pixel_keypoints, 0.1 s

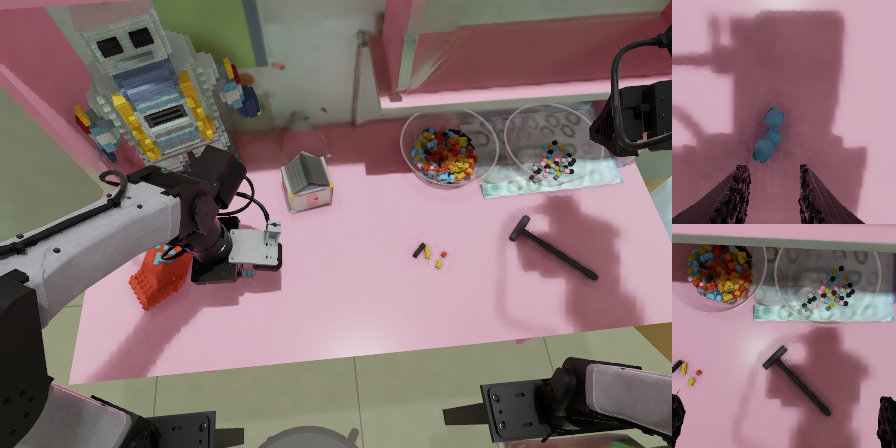R 348 -111 492, -6 -5 100, 99 -10 5, 94. L -171 74 708, 8 43 90, 5 90 -44, 27. Camera 704, 0 -43 -90

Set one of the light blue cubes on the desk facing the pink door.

L373520505401585503401541505
